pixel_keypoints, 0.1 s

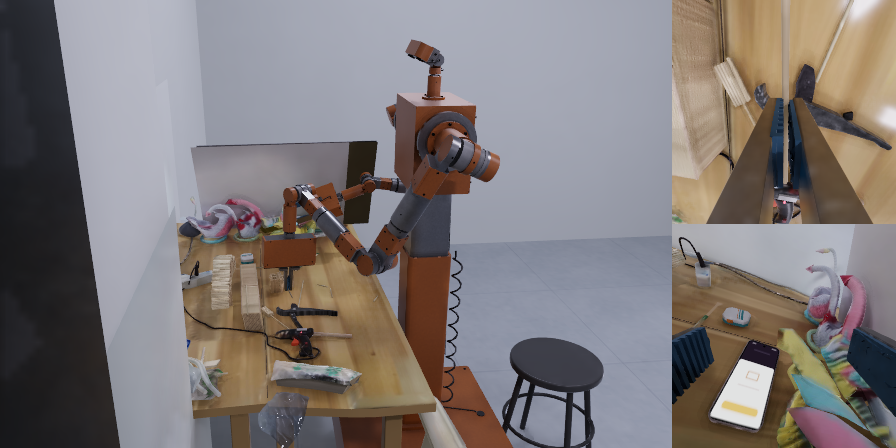R -143 -44 2298, -94 34 4, -19 -61 77, 88. L -147 188 1853, -5 94 33, 96 -5 29, 3. Camera 901, 0 -94 -34

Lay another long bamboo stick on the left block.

R492467500465496500461470500 L436541481436596480432597482
